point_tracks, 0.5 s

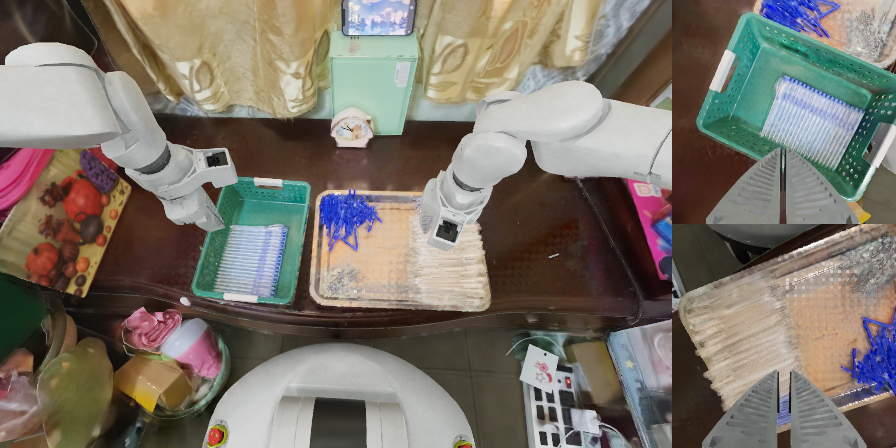R 208 13 707, 4 35 94, -92 -34 17, 14. L -248 0 683, 5 39 92, 32 87 -39, 3. Camera 722, -2 -46 -89
0: (447.7, 208.2, 0.595)
1: (439.7, 232.9, 0.704)
2: (424.5, 227.5, 0.710)
10: (191.4, 197.1, 0.573)
11: (218.6, 228.8, 0.679)
12: (216.5, 219.1, 0.688)

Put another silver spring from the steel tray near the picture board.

0: (373.5, 209.4, 0.621)
1: (376.4, 231.2, 0.733)
2: (361.2, 231.1, 0.734)
10: (131.8, 202.8, 0.610)
11: (164.6, 230.8, 0.717)
12: (163.4, 222.6, 0.725)
